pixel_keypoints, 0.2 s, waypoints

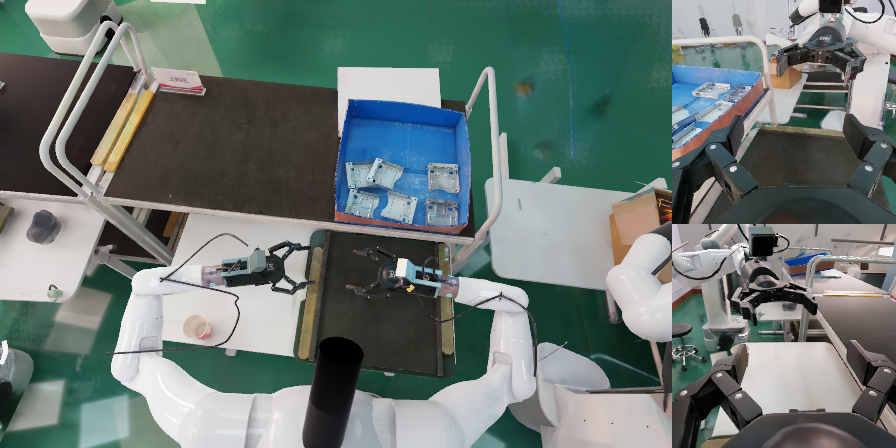R 36 123 932, -97 -16 16, 21 -91 36, 95. L -63 114 944, 98 -10 17, 15 91 -38, 95. Camera 1343, 2 -45 -89

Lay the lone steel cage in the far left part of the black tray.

R556575503509592504517534505
